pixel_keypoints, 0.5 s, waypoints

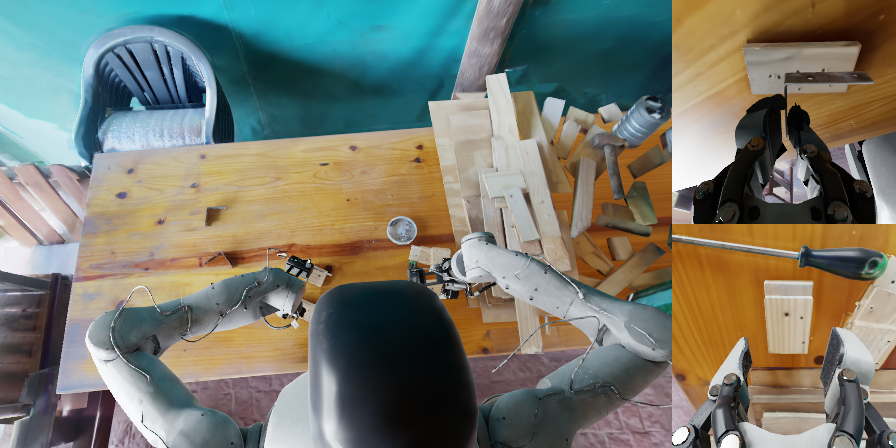R 286 167 1136, -16 38 91, -7 -92 38, 66. L -120 237 1124, 2 38 93, 92 36 -16, 2. Camera 1180, -2 -38 -92

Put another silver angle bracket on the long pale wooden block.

R623574515607614514602570514 L451617512459631511455629510
